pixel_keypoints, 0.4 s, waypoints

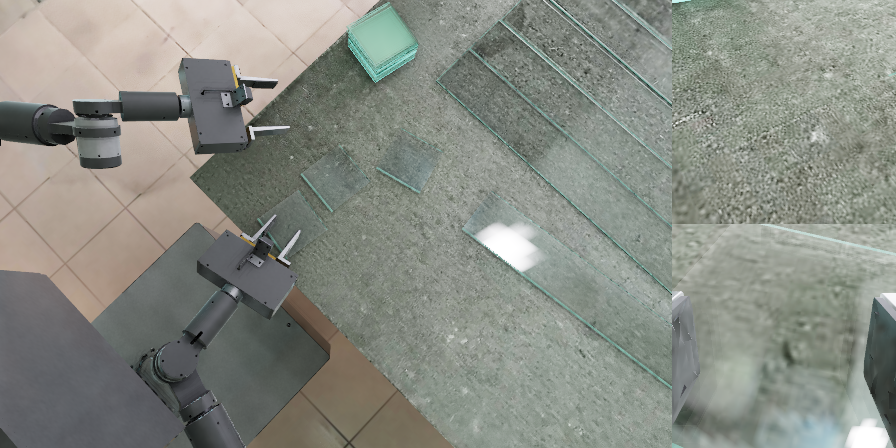R -102 12 874, 46 -65 60, 84 53 -8, 46. L -114 -219 842, 85 -13 51, 24 96 -16, 85. Base. Head 0 48. Camera 885, 0 -16 -99

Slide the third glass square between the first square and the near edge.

R405561504425482504456510503 L376325501446367500433285500 E500499
